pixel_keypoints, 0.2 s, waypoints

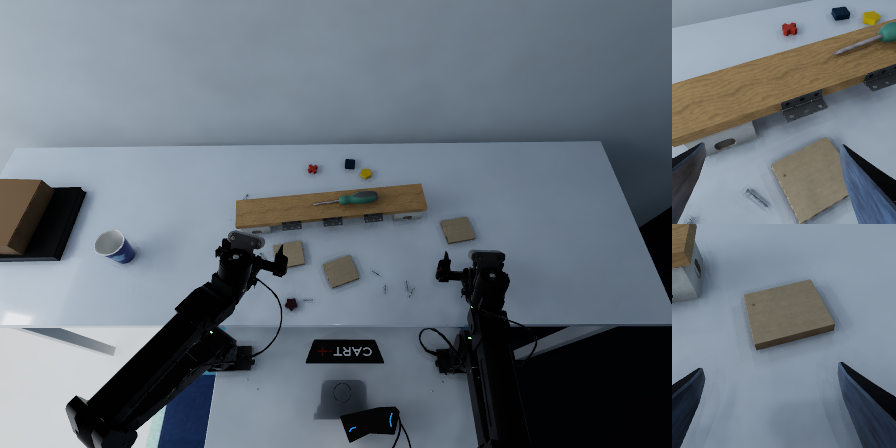R 338 86 956, 3 -57 82, 100 5 0, 88. L -179 49 894, 23 -51 83, 96 26 -11, 88. Camera 933, -1 -49 -87

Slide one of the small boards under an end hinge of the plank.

R641586496606541500647542501 L416571504453537515411526510
